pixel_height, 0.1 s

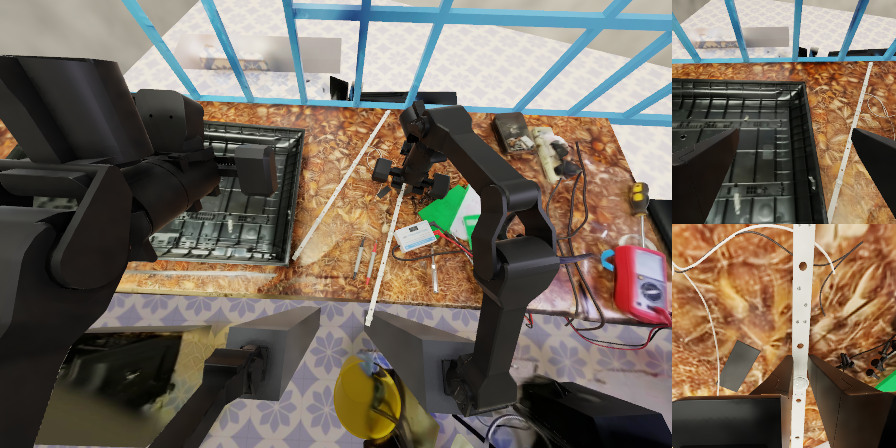R 184 546 278, -1 100 -4, 95 0 -31, 9. L -170 280 209, 5 63 77, 100 1 -7, 86. Camera 561, 0 95 32, 100 1 0

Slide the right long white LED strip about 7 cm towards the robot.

R400200016501501501495 L228155281
